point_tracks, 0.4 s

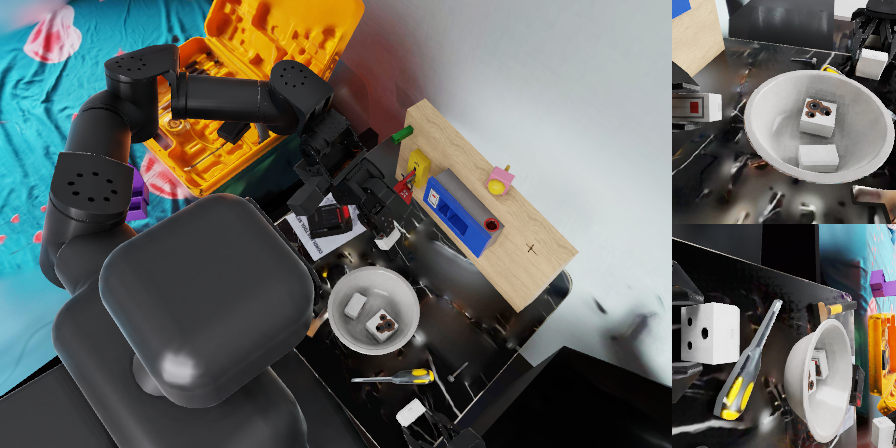R 148 358 1014, -53 -39 76, 80 -54 28, 43. L 89 9 1078, 51 77 40, -60 -2 80, 21. Camera 1086, 0 -45 -89
0: (465.8, 472.9, 0.923)
1: (405.3, 436.0, 1.005)
2: (432.0, 413.5, 1.023)
10: (351.8, 178.3, 1.030)
11: (375.9, 228.4, 1.094)
12: (390.5, 228.9, 1.061)

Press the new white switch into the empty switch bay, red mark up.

0: (465.7, 473.0, 0.923)
1: (414.5, 428.3, 1.012)
2: (423.0, 421.1, 1.017)
10: (344.3, 181.8, 1.037)
11: (383.5, 228.9, 1.075)
12: (390.5, 225.8, 1.060)
